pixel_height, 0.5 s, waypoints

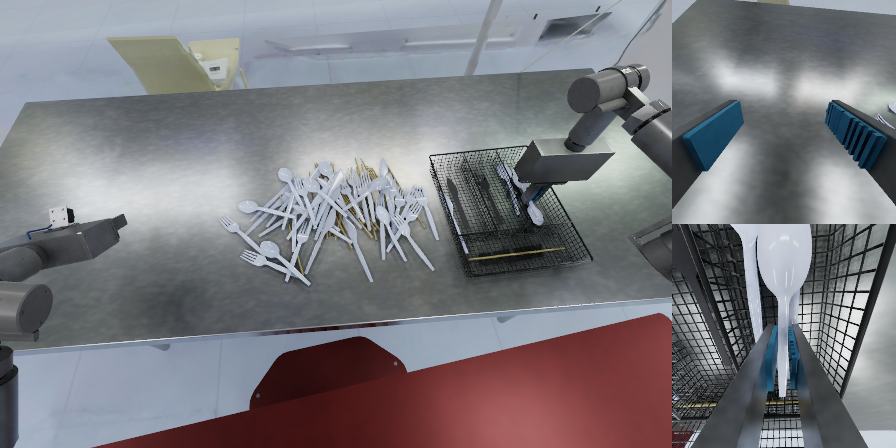R 453 624 436, 0 100 -3, 100 0 5, 9. L -466 531 311, -16 68 71, 97 -1 23, 74. Base. Head -11 60. Camera 657, -1 86 51, 100 1 0

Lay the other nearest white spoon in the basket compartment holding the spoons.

R530200027499500499511 L097226126500500500500 E501500
